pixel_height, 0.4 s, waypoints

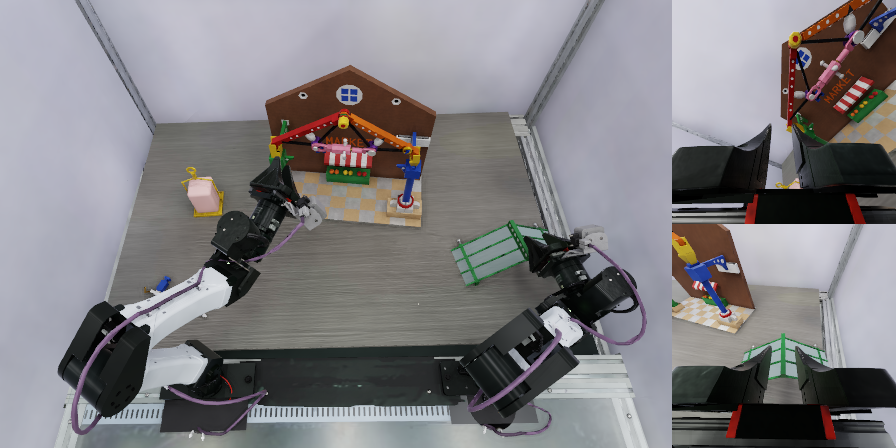R 421 809 426, -20 5 98, 98 3 20, 36. L -121 669 521, 44 -21 88, 53 85 -6, 29. Camera 966, -2 87 50, 100 2 0

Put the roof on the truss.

R535243140501499497501 L264151307501541473501
